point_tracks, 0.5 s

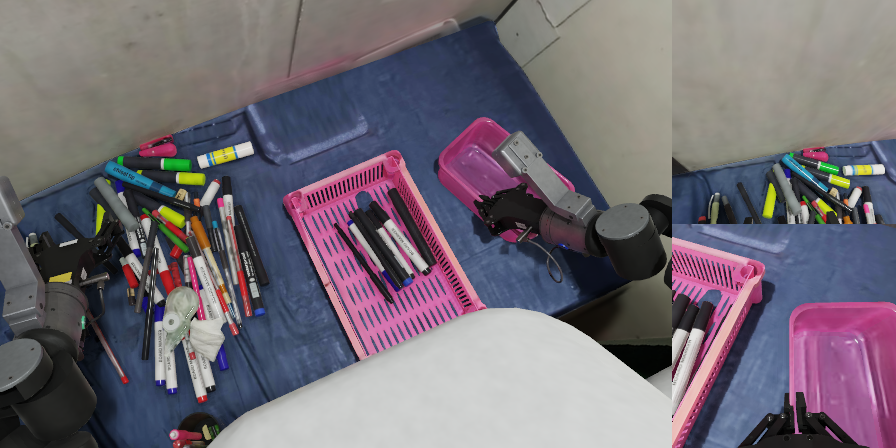R 226 -33 927, -47 -19 86, 72 -65 24, 2. L -317 9 735, -21 -51 83, 96 -28 7, 70. Camera 906, 0 -34 -94
0: (541.6, 217.1, 0.824)
1: (477.6, 207.5, 0.925)
2: (486.9, 198.4, 0.930)
10: (60.2, 290.7, 0.635)
11: (113.2, 221.4, 0.738)
12: (40.1, 242.2, 0.732)

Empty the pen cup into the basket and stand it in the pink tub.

0: (541.7, 216.5, 0.825)
1: (472.0, 211.9, 0.922)
2: (492.4, 191.9, 0.934)
